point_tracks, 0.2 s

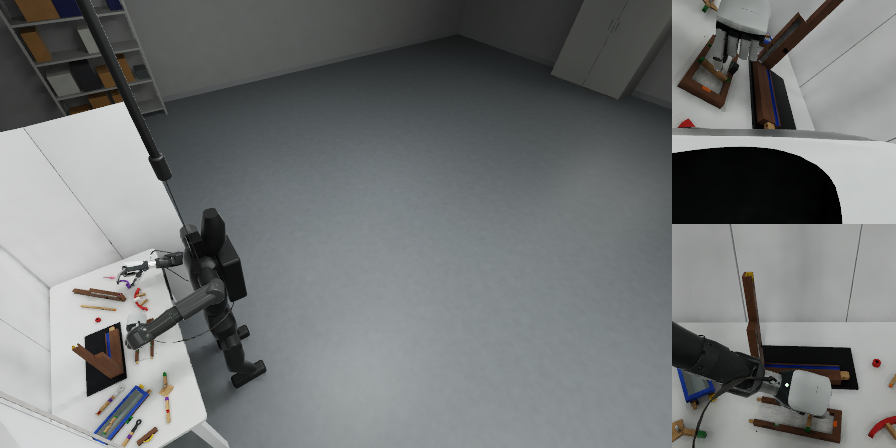R -1160 332 1808, -2 88 -48, -67 -37 -65, 54, tips -62 115 175, -56 191 167, -41 122 106, -58 127 97, -85 124 93. L -1032 573 1748, -31 73 61, -30 -69 67, 19, tips -6 132 184, -6 172 179, 5 124 115, 24 130 113, 45 130 116. Camera 1692, 0 -70 -72
0: (132.4, 264.0, 1.865)
1: (132.5, 286.0, 1.831)
2: (118.1, 282.7, 1.784)
3: (-0.062, 0.115, 0.175)
4: (-0.056, 0.191, 0.167)
5: (-0.041, 0.122, 0.106)
6: (-0.058, 0.127, 0.097)
7: (-0.085, 0.124, 0.093)
10: (141.1, 319.3, 1.675)
11: (142.6, 328.4, 1.761)
12: (141.9, 335.0, 1.735)
13: (-0.006, 0.132, 0.184)
14: (-0.006, 0.172, 0.179)
15: (0.005, 0.124, 0.115)
16: (0.024, 0.130, 0.113)
17: (0.045, 0.130, 0.116)

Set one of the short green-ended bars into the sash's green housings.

0: (132.4, 264.0, 1.865)
1: (132.3, 286.0, 1.831)
2: (118.3, 282.7, 1.784)
3: (-0.062, 0.114, 0.176)
4: (-0.056, 0.192, 0.167)
10: (140.4, 318.9, 1.672)
11: (141.7, 327.4, 1.760)
12: (141.0, 335.2, 1.730)
13: (-0.006, 0.133, 0.184)
14: (-0.006, 0.171, 0.179)
